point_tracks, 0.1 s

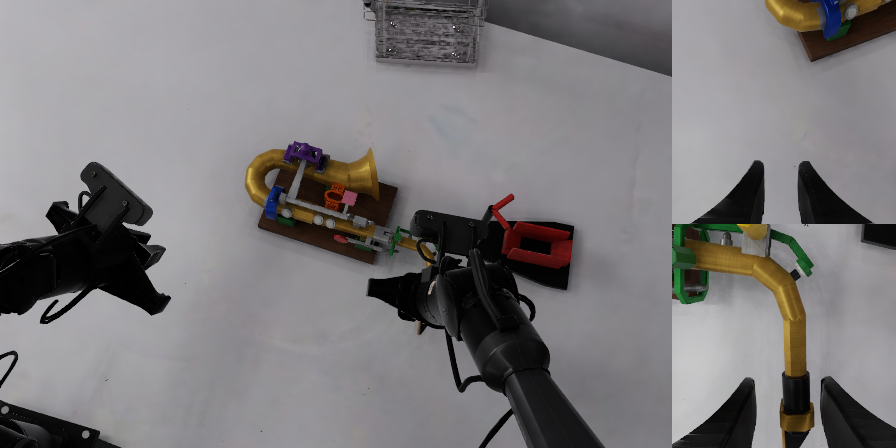R 110 92 862, -8 12 99, 98 18 5, 33. L -215 28 804, 35 -8 93, 75 62 -23, 18. Camera 899, 0 -34 -94
0: (449.9, 297.5, 0.743)
1: (405.6, 295.8, 0.860)
2: (447.8, 303.3, 0.863)
10: (73.2, 261.9, 0.692)
11: (158.2, 258.8, 0.800)
12: (135.5, 238.0, 0.808)

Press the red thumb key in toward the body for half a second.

0: (451.1, 303.3, 0.740)
1: (407.0, 305.4, 0.857)
2: (450.5, 313.1, 0.859)
10: (73.2, 261.8, 0.692)
11: (158.1, 258.6, 0.800)
12: (135.5, 237.9, 0.808)
